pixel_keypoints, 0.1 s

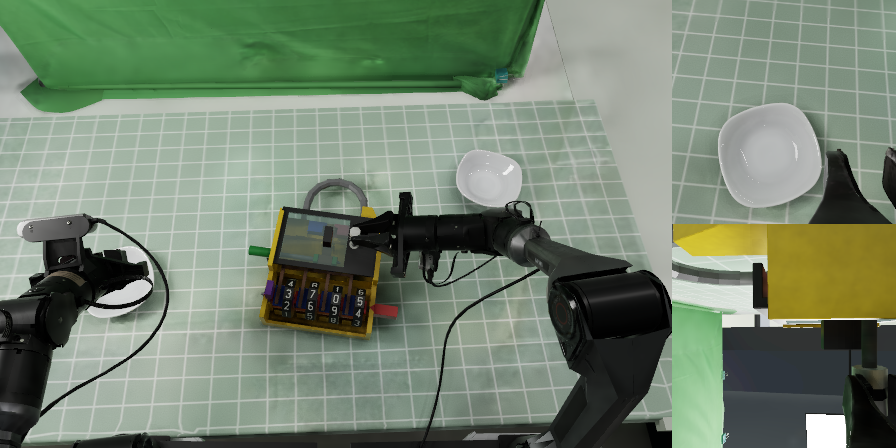R 41 18 816, -93 2 37, -15 89 -43, 16. L -329 50 712, -8 -24 97, 99 -11 5, 26. Camera 860, 0 -44 -90

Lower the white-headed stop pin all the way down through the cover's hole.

R595518514525512508523529517 L239597500294549500258554500
